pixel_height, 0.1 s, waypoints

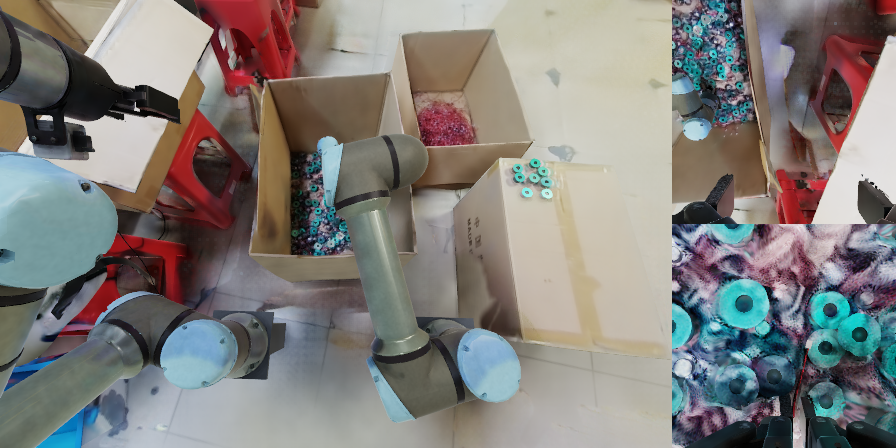R -13 1102 575, 9 100 3, 32 0 -95, 9. L -310 355 317, -1 89 45, -100 -3 5, 87. Camera 1151, -1 94 33, 100 1 0

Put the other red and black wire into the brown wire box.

R336186045500501500501 L150115796500500500501
